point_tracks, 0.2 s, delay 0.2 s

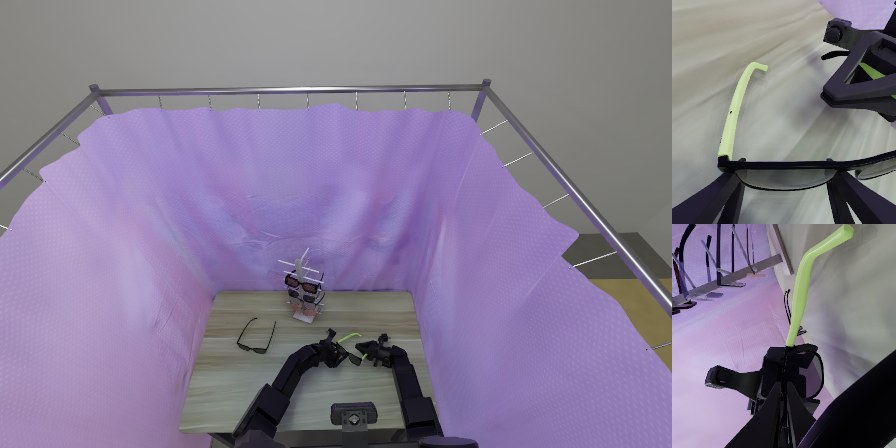R 93 509 1291, -93 -15 34, -1 92 40, 4. L 24 534 1299, 76 16 63, 59 25 -77, 55. Camera 1371, 0 -68 -73
0: (386.5, 354.9, 1.251)
1: (358.3, 344.1, 1.287)
2: (358.1, 348.6, 1.296)
10: (319.0, 354.6, 1.223)
11: (347.2, 356.6, 1.270)
12: (336.4, 346.5, 1.328)

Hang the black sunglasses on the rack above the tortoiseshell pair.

0: (386.5, 355.0, 1.250)
1: (358.4, 340.2, 1.276)
2: (357.8, 353.0, 1.304)
10: (318.5, 354.4, 1.224)
11: (346.3, 356.0, 1.273)
12: (336.2, 346.6, 1.327)
